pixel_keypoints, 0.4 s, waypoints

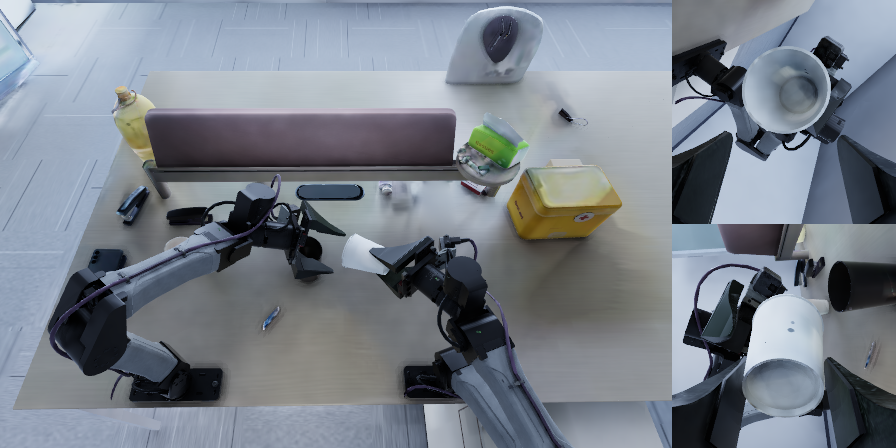R 91 76 808, -63 -52 58, 16 64 75, 60. L -8 57 810, 92 14 36, 29 -87 -39, 86. Camera 954, 0 -55 -84

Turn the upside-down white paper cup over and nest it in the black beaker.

R585606487542537491542551457 L436529479501499457490568472
